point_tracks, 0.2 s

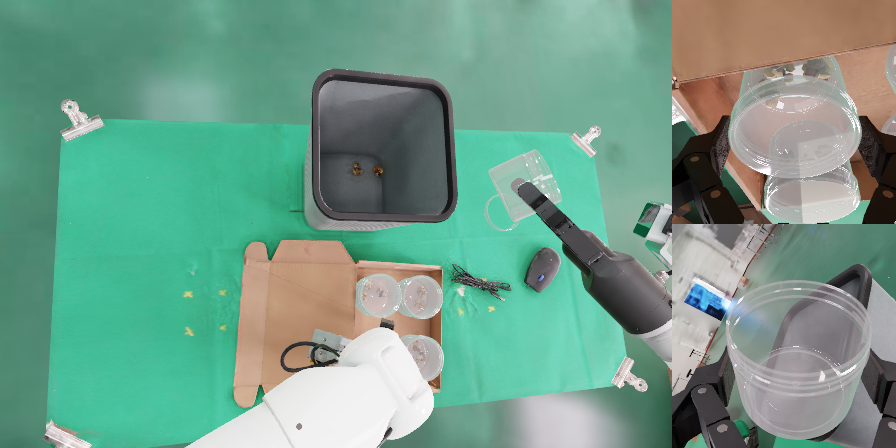R 249 -53 573, -69 -72 8, 28 -17 94, 80. L 80 251 797, 8 25 96, 25 -94 23, 83. Camera 850, 21 -17 -96
0: (584.2, 249.2, 0.564)
1: (524.5, 188.2, 0.526)
2: (515.1, 182.2, 0.620)
10: (379.5, 360.5, 0.682)
11: (384.5, 329.6, 0.809)
12: (371.8, 384.9, 0.786)

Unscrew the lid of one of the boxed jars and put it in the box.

0: (590.9, 258.9, 0.581)
1: (532.1, 198.2, 0.555)
2: (526.0, 192.3, 0.631)
10: (379.6, 360.5, 0.682)
11: (383.4, 334.1, 0.807)
12: (372.9, 380.2, 0.787)
